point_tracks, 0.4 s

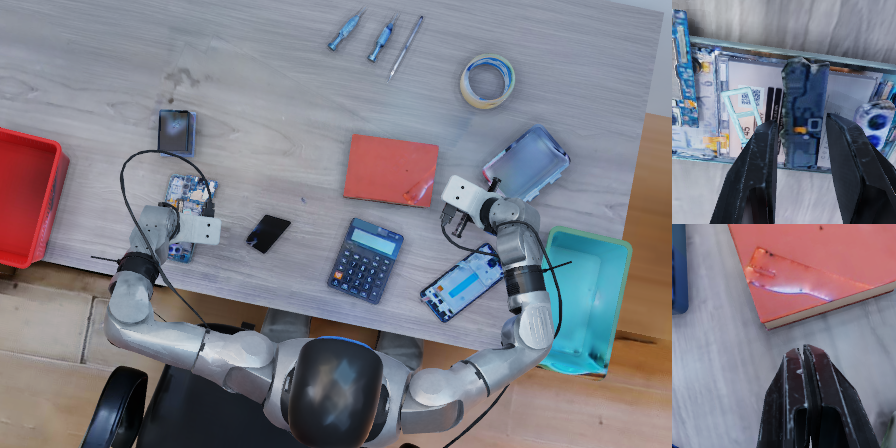R 205 -43 1435, -53 -21 82, 44 -89 6, 0. L -293 9 1479, 0 6 100, -10 99 -6, 22. Camera 1498, 0 -5 -100
0: (496.3, 213.1, 1.336)
1: (447.7, 204.9, 1.434)
2: (452.6, 195.0, 1.435)
10: (163.9, 225.4, 1.359)
11: (176.7, 240.3, 1.477)
12: (179.2, 217.8, 1.480)

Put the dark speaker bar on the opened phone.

10: (162.9, 225.1, 1.359)
11: (175.4, 244.3, 1.477)
12: (178.6, 213.6, 1.481)
